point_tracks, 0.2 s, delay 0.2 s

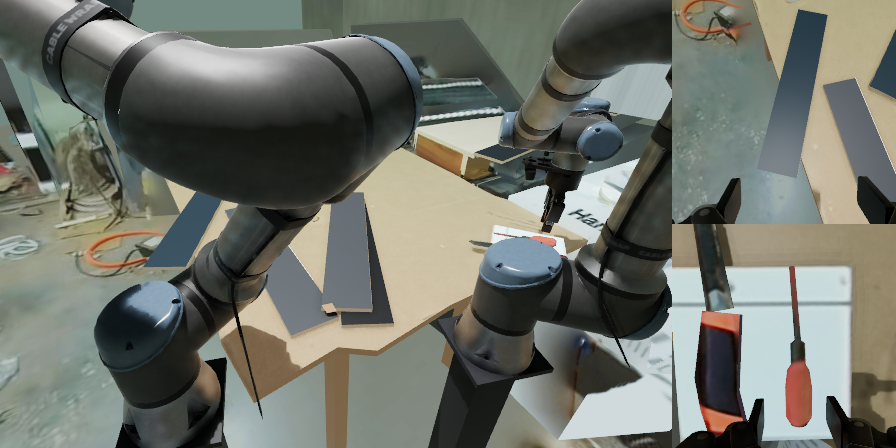R 568 0 947, 0 85 52, 43 -47 77, 50. L -420 -214 688, -9 51 85, 97 -15 19, 88. Camera 584, 0 -85 -53
0: (561.0, 183.6, 0.884)
1: (546.4, 230.4, 0.920)
2: (545.5, 218.1, 0.974)
10: (91.2, 59.0, 0.585)
11: (151.6, 112.4, 0.698)
12: (92.1, 117.5, 0.677)

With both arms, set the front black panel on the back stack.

0: (561.4, 182.5, 0.882)
1: (546.8, 229.4, 0.918)
2: (545.9, 217.2, 0.972)
